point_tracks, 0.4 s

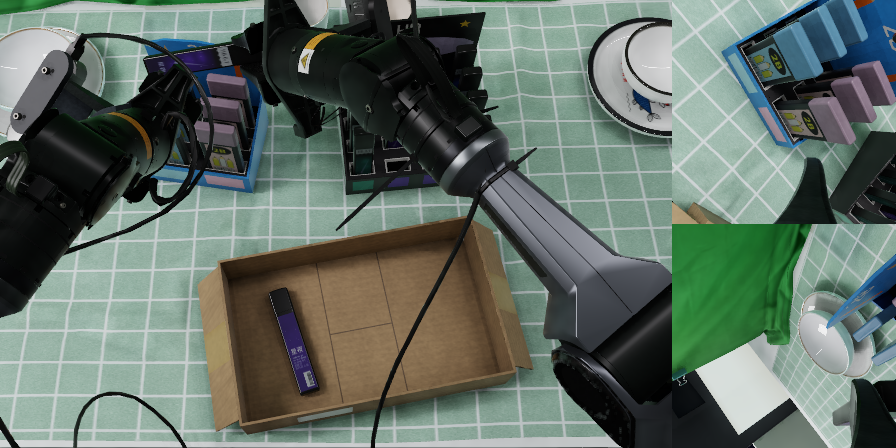R -82 -168 730, -58 -27 77, 22 86 47, 22. L -165 -88 704, 5 -22 97, 59 -78 -21, 57. Camera 851, -1 -39 -92
0: (322.3, 65.8, 0.638)
1: (246.7, 31.3, 0.720)
2: (258.3, 72.8, 0.740)
10: (119.2, 146.9, 0.588)
11: (184.0, 97.8, 0.696)
12: (139.5, 163.8, 0.713)

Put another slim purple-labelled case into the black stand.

0: (334.4, 70.9, 0.601)
1: (261.7, 49.7, 0.693)
2: (272.2, 67.8, 0.703)
10: (102.8, 217.0, 0.578)
11: (187.6, 169.7, 0.689)
12: (122.0, 227.6, 0.704)
